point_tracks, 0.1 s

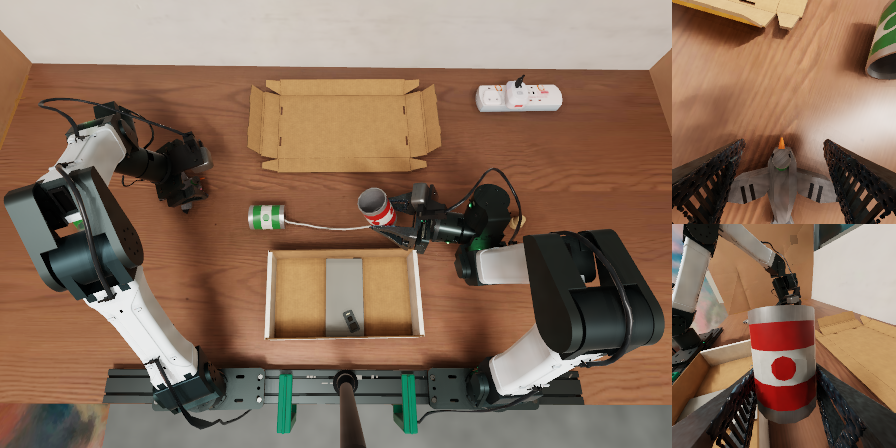R 84 -16 698, -98 -17 13, 20 -90 39, 52. L -305 -98 826, 45 11 89, 33 90 -28, 85. Camera 790, 1 -32 -95
0: (446.0, 226.3, 0.683)
1: (377.9, 233.1, 0.684)
2: (384.0, 198.7, 0.712)
10: (150.2, 166.0, 0.719)
11: (203.8, 200.7, 0.811)
12: (193.2, 159.3, 0.841)

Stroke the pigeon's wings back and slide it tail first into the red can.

0: (446.0, 226.3, 0.683)
1: (378.5, 230.1, 0.687)
2: (383.5, 201.6, 0.710)
10: (154.4, 169.0, 0.743)
11: (205.9, 203.6, 0.832)
12: (195.9, 163.9, 0.865)
